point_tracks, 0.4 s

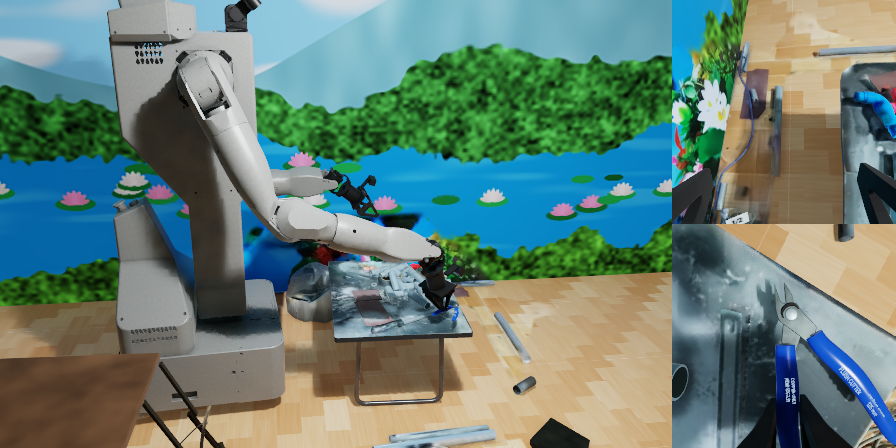R 334 260 1875, 28 82 50, 57 27 -78, 15. L 144 -56 2320, 75 51 41, 15 47 -87, 89. Base. Camera 936, 0 -94 -34
0: (435.0, 277.2, 1.815)
1: (438.7, 304.9, 1.888)
2: (446.5, 309.1, 1.861)
10: (350.1, 193.0, 2.271)
11: (376.0, 216.1, 2.273)
12: (370.3, 203.4, 2.368)
base: (0.000, 0.000, 0.000)

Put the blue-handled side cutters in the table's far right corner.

0: (433.7, 284.3, 1.819)
1: (438.7, 312.7, 1.886)
2: (443.2, 315.2, 1.871)
